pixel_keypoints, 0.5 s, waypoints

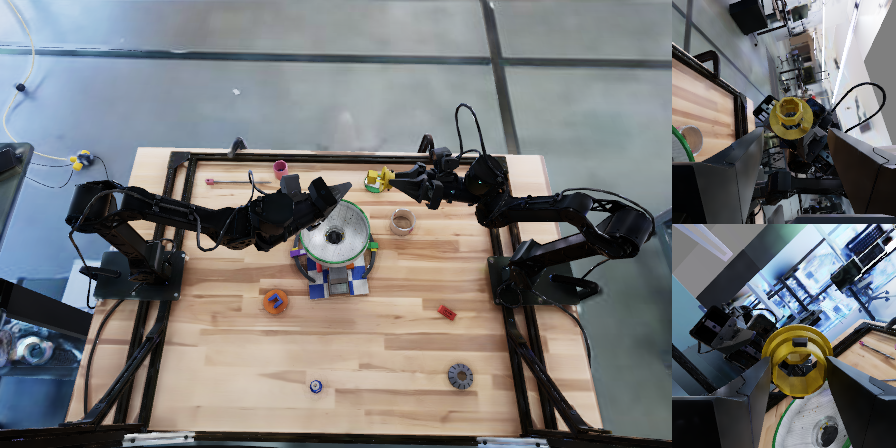R 124 -96 880, -99 -14 -9, -3 -40 92, 37. L 16 -69 848, 80 -48 35, 25 -27 -93, 46. Camera 1024, 1 -42 -91

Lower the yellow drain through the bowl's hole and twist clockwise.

R605447502555434514553430475 L466491498516438495507458502
